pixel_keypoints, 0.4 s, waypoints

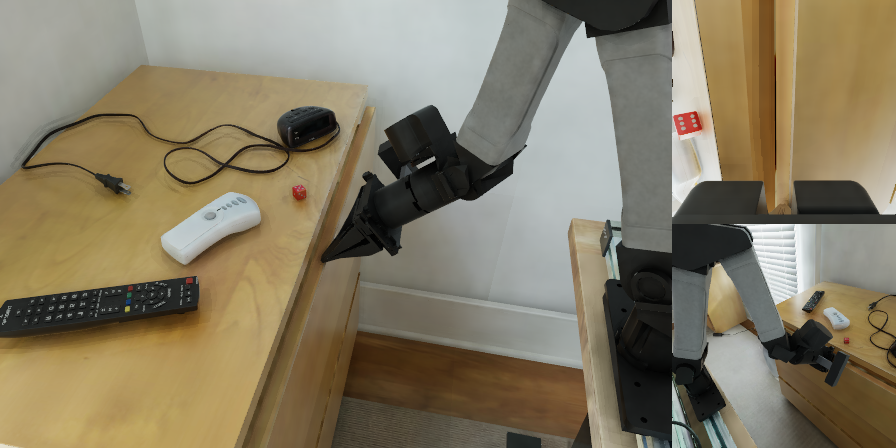R -10 43 758, -77 39 50, 61 68 41, 0. Camera 476, 0 -78 -63

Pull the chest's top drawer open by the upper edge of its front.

R585492483525565505537576500
